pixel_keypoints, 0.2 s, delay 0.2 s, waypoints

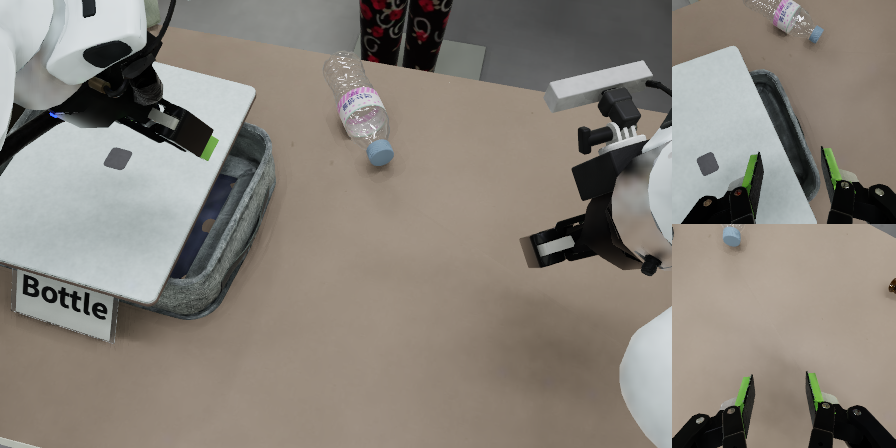R 208 14 730, -16 13 98, 94 -27 19, 51. L -143 -81 743, 39 24 89, 80 38 -46, 57. Camera 747, 0 -58 -81

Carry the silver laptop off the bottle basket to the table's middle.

R724447509627497503692479507 L206262503331360496279335498
